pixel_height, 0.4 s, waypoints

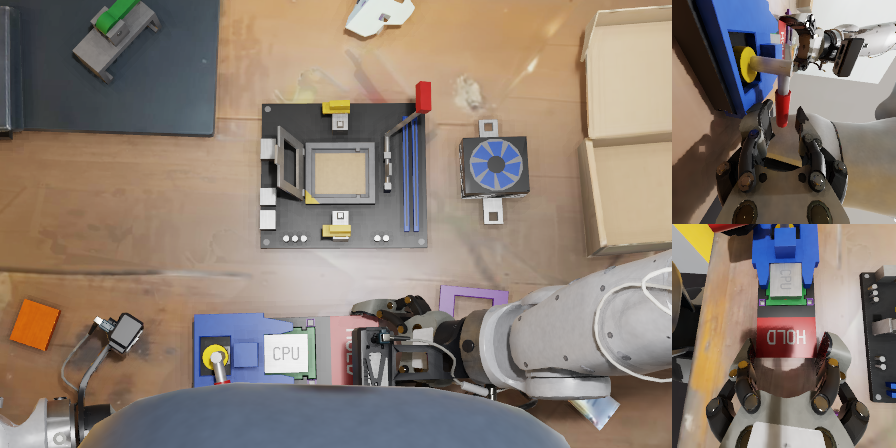R 30 1016 21, -77 64 -2, -3 0 100, 87. L -120 975 -48, 97 23 11, 23 -97 5, 29. Camera 1036, 0 99 16, 100 0 0

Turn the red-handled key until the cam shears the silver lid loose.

R363351019500500500460 L192422069501506522501
